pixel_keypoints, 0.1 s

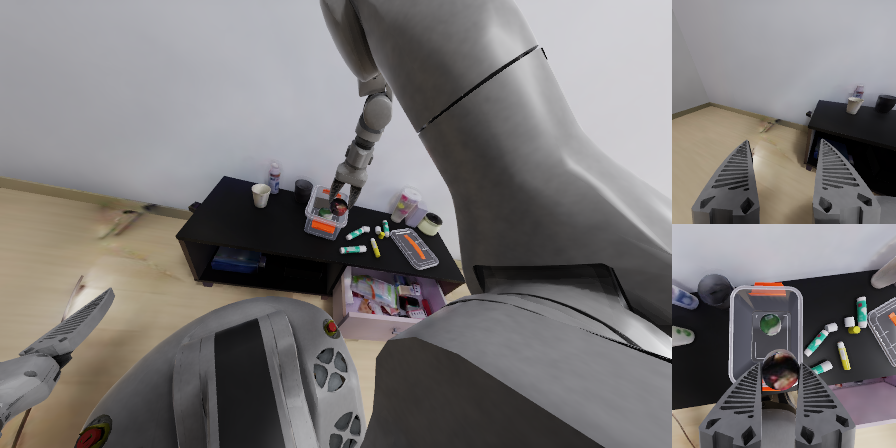R 16 -80 717, -27 63 73, 95 29 10, 65. L -475 140 315, -52 -38 77, 85 -13 51, 119. Base. Head -31 47. Camera 873, 28 -70 -66

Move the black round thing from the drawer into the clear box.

R510429503496464506507470500 L155733499 B500500500 E501499
